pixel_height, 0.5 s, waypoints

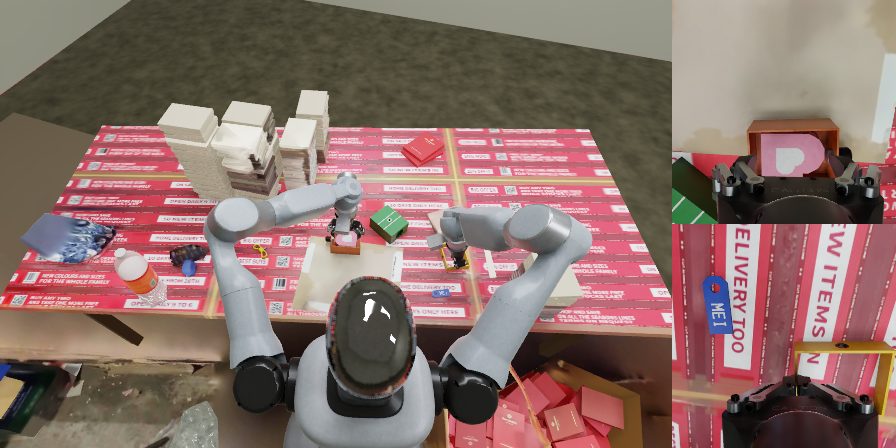R 409 1175 611, 26 97 3, -11 0 99, 3. L 16 1117 703, 1 99 12, -99 0 11, 80. Camera 1192, -1 83 56, 100 2 0

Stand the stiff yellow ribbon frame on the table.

R456264048500501507497 L346238075500500500499
